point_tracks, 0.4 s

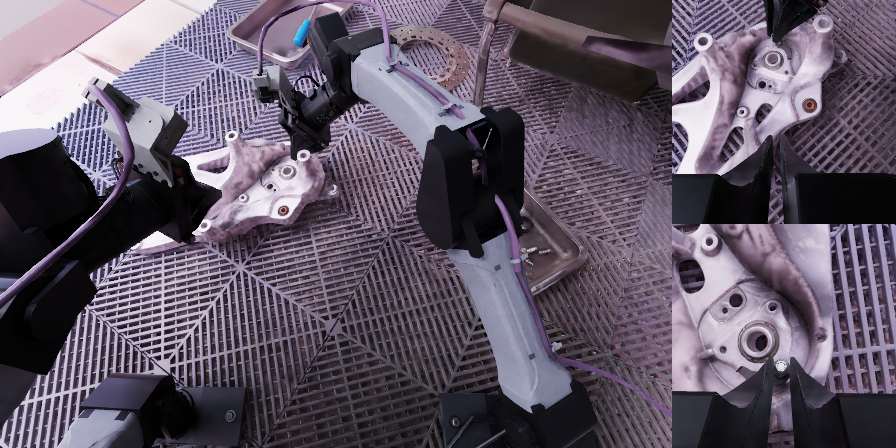R -82 -141 631, -74 38 55, -7 -86 50, 11. L -168 -44 439, 44 -53 73, 88 42 -23, 5. Camera 565, -1 -44 -90
0: (339.9, 116.9, 0.565)
1: (293.9, 157.7, 0.623)
2: (293.8, 145.6, 0.639)
10: (132.1, 242.0, 0.351)
11: (219.1, 195.4, 0.436)
12: (204.4, 188.0, 0.441)

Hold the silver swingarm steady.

0: (339.7, 117.9, 0.568)
1: (293.8, 156.4, 0.628)
2: (293.7, 148.8, 0.638)
10: (132.3, 242.1, 0.351)
11: (219.2, 195.4, 0.436)
12: (204.8, 188.1, 0.441)
